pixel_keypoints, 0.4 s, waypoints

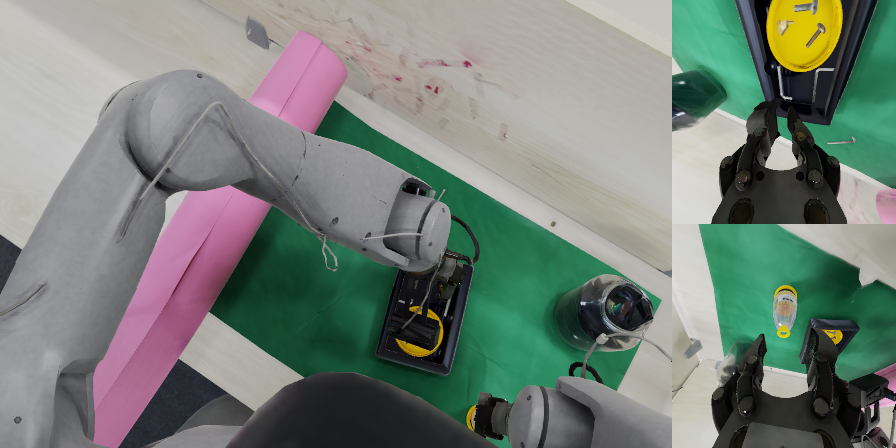R 229 269 839, 0 27 96, -98 -20 6, 55. L 163 88 960, 34 37 87, -87 -24 44, 9. Camera 1019, 0 -27 -96

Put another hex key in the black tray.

R694803497696806497638789497 L597571515608603510622607512
